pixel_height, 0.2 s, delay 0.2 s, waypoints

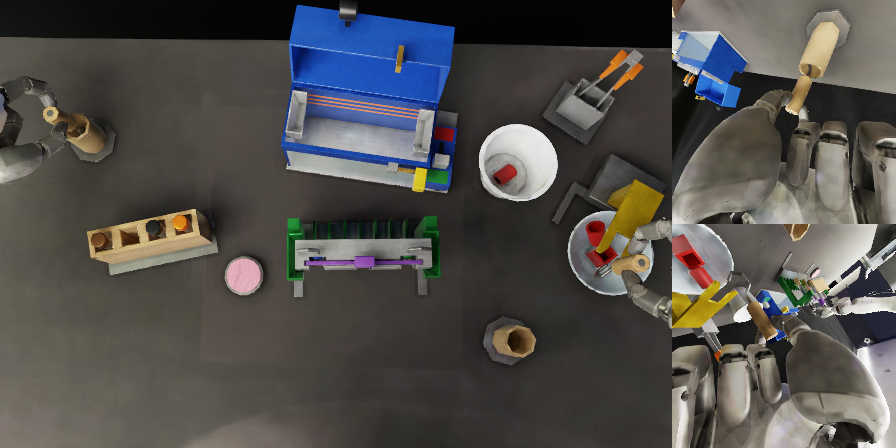R 316 689 71, -61 75 25, -35 3 -94, 16, tips -49 -75 197, -47 -97 196, -29 -70 100, -9 -76 95, 9 -85 85. L -347 744 258, 45 81 38, -47 -14 87, 17, tips -44 84 191, -42 108 192, -23 78 97, -4 79 90, 17 85 83. Camera 866, -1 99 16, 100 1 0

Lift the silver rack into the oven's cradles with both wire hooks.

R632263177500501499484t500500500i500500500l500500500 L048106146495500500483i500500500m500500500r500500500
